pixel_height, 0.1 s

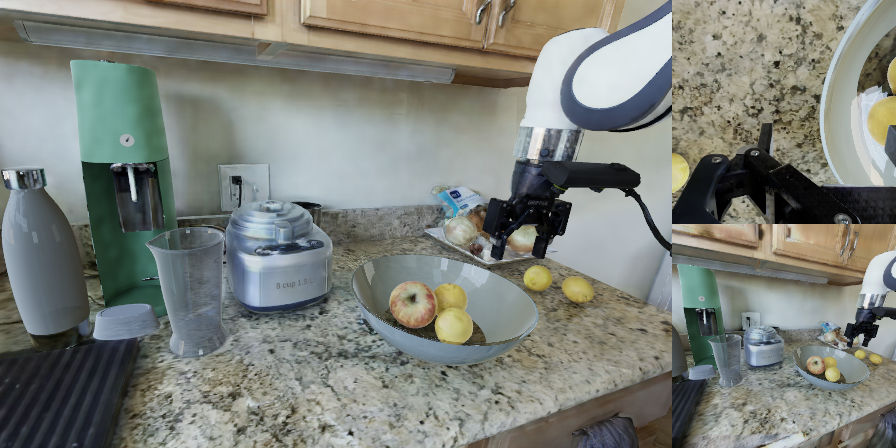R 328 223 530, -2 100 -1, -97 -2 -23, 82. Camera 370, 2 32 95, 100 -5 0

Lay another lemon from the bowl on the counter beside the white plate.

R503260148502497497501
